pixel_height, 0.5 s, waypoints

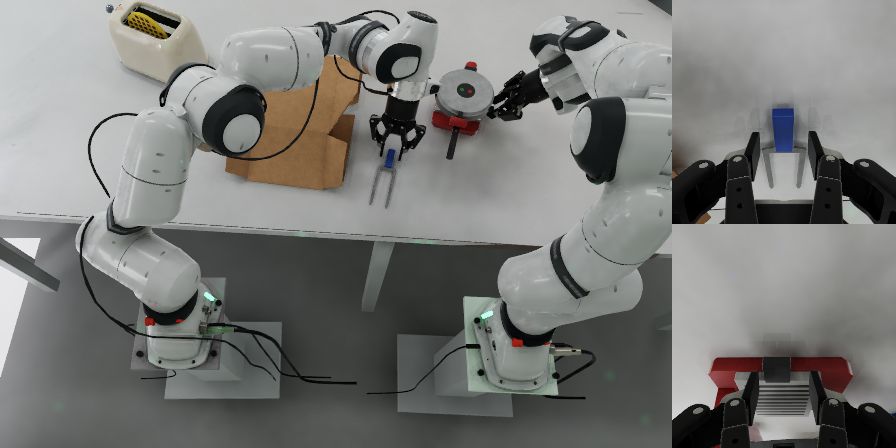R 424 1085 820, -52 84 16, -29 0 -96, 45. L 152 1104 689, -11 90 -41, 97 0 -26, 44. Camera 1129, 1 91 41, 100 -1 0

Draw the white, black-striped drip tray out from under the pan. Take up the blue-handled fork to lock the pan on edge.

R491108032500499499499 L390157016500500500501
